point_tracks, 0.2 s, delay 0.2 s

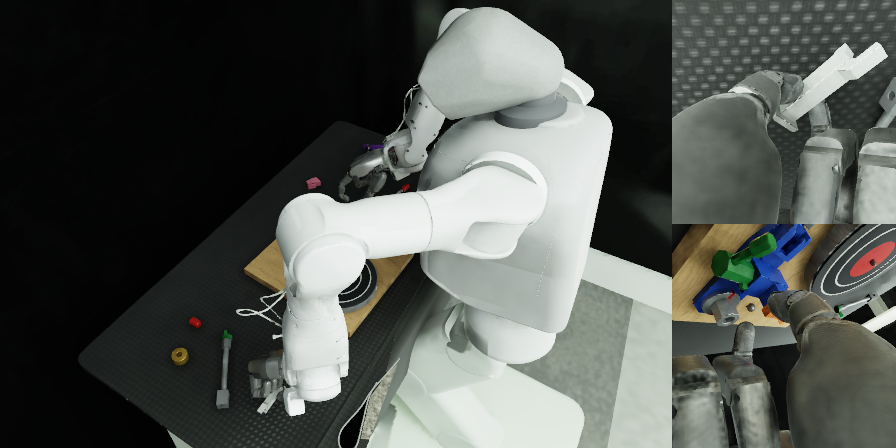R 46 -65 1433, -30 89 35, 84 41 -34, 23, tips -42 -80 195, -38 -109 194, -21 -77 97, -3 -80 91, 17 -87 79. L -131 366 1090, -15 84 52, -88 -36 33, 11, tips -40 90 190, -40 108 191, -20 80 101, 0 82 92, 19 85 84. Camera 1086, 1 -70 -71
0: (365.7, 161.6, 1.392)
1: (345.8, 198.0, 1.441)
2: (358.8, 204.1, 1.426)
3: (-0.042, -0.080, 0.195)
4: (-0.038, -0.109, 0.194)
5: (-0.021, -0.077, 0.097)
6: (-0.003, -0.080, 0.091)
7: (0.017, -0.087, 0.079)
10: (280.4, 354.4, 1.028)
11: (269.2, 390.4, 1.095)
12: (281.4, 397.1, 1.085)
13: (-0.040, 0.090, 0.190)
14: (-0.040, 0.108, 0.191)
15: (-0.020, 0.080, 0.101)
16: (0.000, 0.082, 0.092)
17: (0.019, 0.085, 0.084)

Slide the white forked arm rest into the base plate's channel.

0: (365.0, 157.4, 1.360)
1: (336.6, 190.6, 1.399)
2: (349.5, 199.4, 1.386)
4: (-0.038, -0.108, 0.194)
10: (272.5, 338.9, 1.031)
11: (274.2, 370.2, 1.113)
12: (282.4, 373.0, 1.108)
